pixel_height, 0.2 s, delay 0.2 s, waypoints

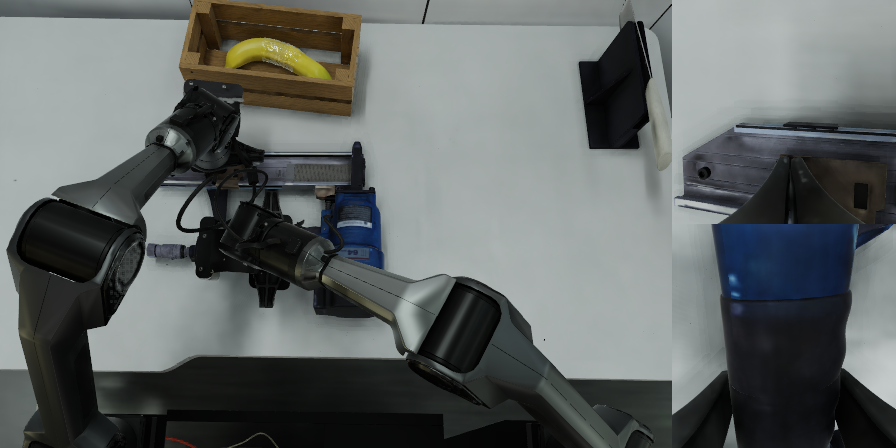R -79 883 231, 4 99 15, 3 -15 99, 53. L -184 888 378, -16 98 15, 98 17 -4, 0. Camera 920, 1 95 30, 100 -1 0

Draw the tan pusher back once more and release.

R276255037500500499459 L206168026499497500500
